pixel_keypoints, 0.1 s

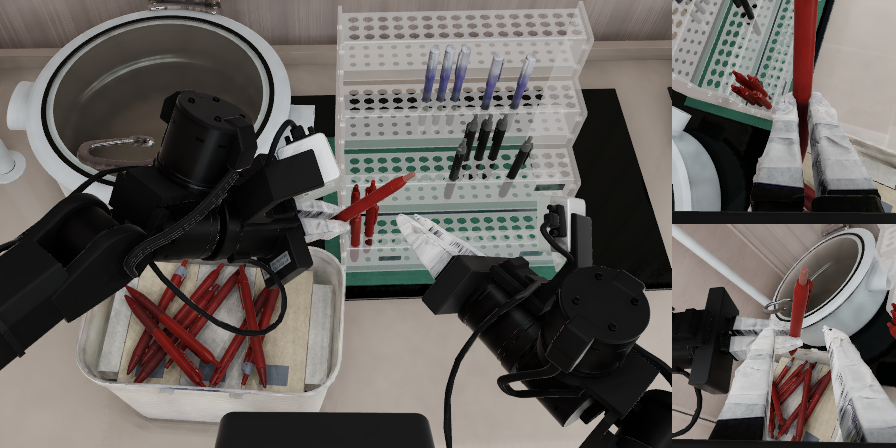R 72 1 626, -58 -65 49, 60 6 80, 34. L -2 -4 675, 72 -2 70, 33 89 -31, 9. Camera 854, 2 -52 -86

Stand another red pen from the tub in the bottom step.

R674637507564485512591491501 L392496502501507504494478500
